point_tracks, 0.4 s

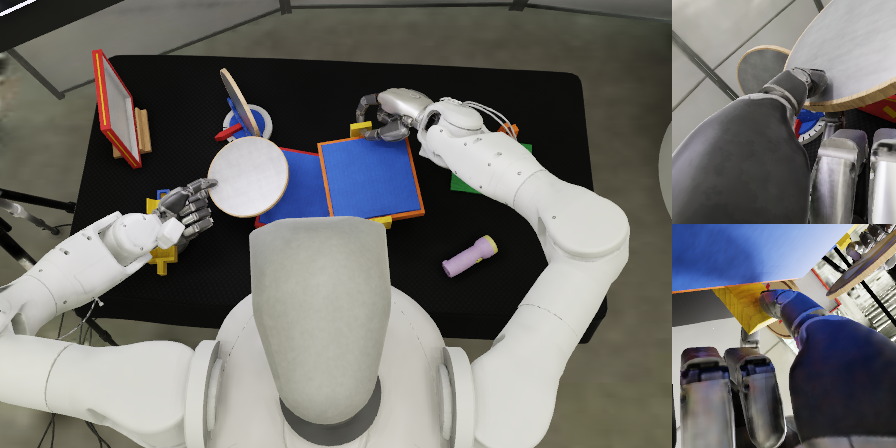R 52 -201 1185, -67 31 68, 12 94 -31, 11, tips -38 -86 195, -37 -104 195, -22 -79 98, -2 -81 91, 17 -86 81. L -243 -85 1156, 80 -59 0, 20 27 94, 8, tips -38 88 190, -39 104 191, -24 80 97, -4 80 92, 15 86 82. Camera 1218, 0 -31 -95
0: (404.3, 101.2, 1.104)
1: (360.1, 120.8, 1.190)
2: (362.2, 134.1, 1.180)
3: (-0.038, -0.086, 0.195)
4: (-0.037, -0.104, 0.195)
5: (-0.022, -0.079, 0.098)
6: (-0.002, -0.081, 0.091)
7: (0.017, -0.086, 0.081)
10: (168.5, 217.4, 1.155)
11: (218.9, 184.6, 1.169)
12: (213.5, 179.9, 1.143)
13: (-0.038, 0.088, 0.190)
14: (-0.039, 0.104, 0.191)
15: (-0.024, 0.080, 0.097)
16: (-0.004, 0.080, 0.092)
17: (0.015, 0.086, 0.082)

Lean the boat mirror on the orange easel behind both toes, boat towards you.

0: (375.3, 112.1, 1.107)
1: (334.3, 125.6, 1.196)
2: (333.5, 134.1, 1.190)
10: (149.7, 202.0, 1.140)
11: (185.5, 154.7, 1.127)
12: (178.3, 152.1, 1.109)
14: (-0.039, 0.105, 0.191)
